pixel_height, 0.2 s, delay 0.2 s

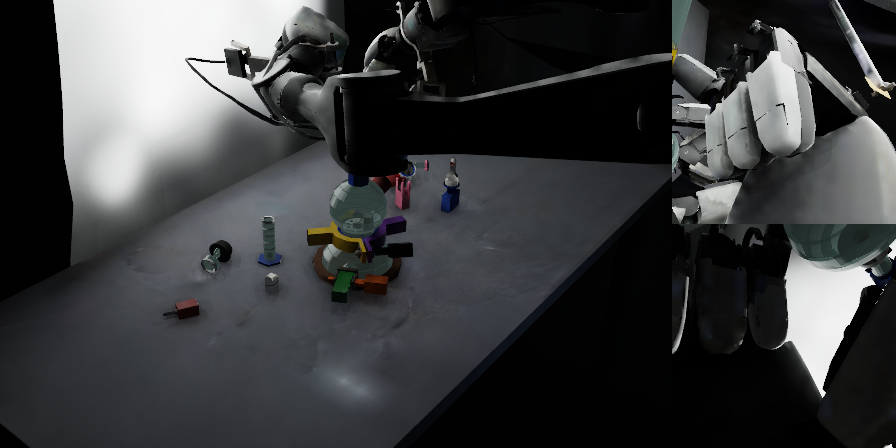R 37 536 1220, -83 52 -21, -2 -40 -92, 62, tips 42 117 70, 45 30 77, 27 74 5, 40 74 -9, 51 73 -27. L -48 498 1240, 28 86 43, 30 -50 81, 17, tips 36 -94 67, 35 -50 69, 12 -75 5, 24 -76 -10, 38 -77 -26. Camera 737, 0 51 86, 100 0 0

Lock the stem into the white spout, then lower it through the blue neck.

R359118201500500500456t500500500r500500500 L305091238500501499483t500500500i500500500l500500500
